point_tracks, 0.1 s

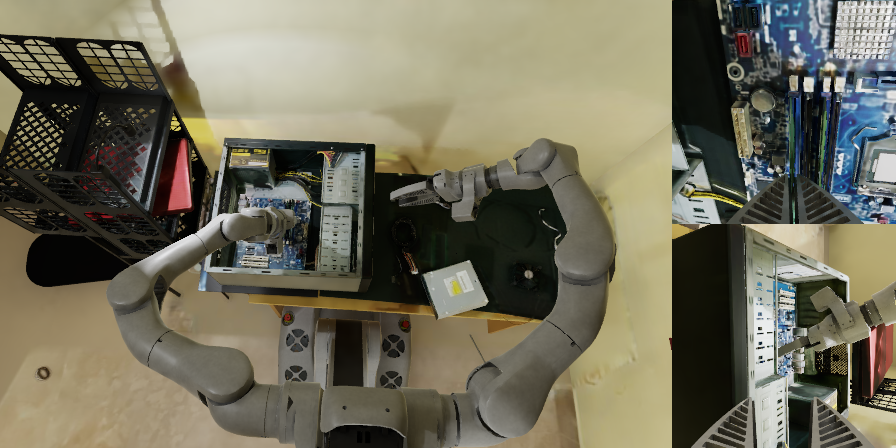R 175 -69 1158, -83 17 54, -56 -32 -76, 42. L -150 -17 1401, 17 -7 98, -99 -1 17, 2. Camera 1377, 2 -35 -94
0: (441.9, 189.4, 1.093)
1: (404.8, 202.7, 1.181)
2: (394.7, 194.6, 1.134)
10: (280.0, 221.0, 1.283)
11: (287.5, 218.9, 1.403)
12: (294.0, 219.0, 1.399)

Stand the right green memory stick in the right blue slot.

0: (441.8, 189.5, 1.093)
1: (404.8, 202.8, 1.182)
2: (394.5, 194.5, 1.133)
10: (279.3, 221.5, 1.284)
11: (287.1, 219.3, 1.404)
12: (293.0, 219.4, 1.400)
